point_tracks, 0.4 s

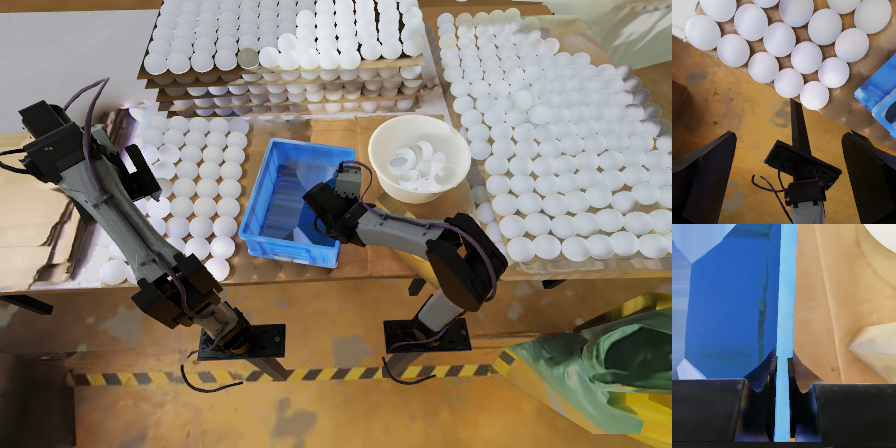R 19 -35 945, 9 -40 91, 99 13 -4, 7. L -412 -38 706, -24 10 97, 85 -45 26, 87. Camera 911, 1 -49 -87
0: (339.7, 229.7, 0.836)
1: (338.2, 210.5, 0.946)
2: (348.2, 211.9, 0.945)
10: (109.0, 194.5, 0.590)
11: (158.0, 193.8, 0.720)
12: (104.7, 216.9, 0.692)

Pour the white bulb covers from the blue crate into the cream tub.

0: (340.0, 232.6, 0.844)
1: (343.2, 215.0, 0.955)
2: (350.5, 215.9, 0.952)
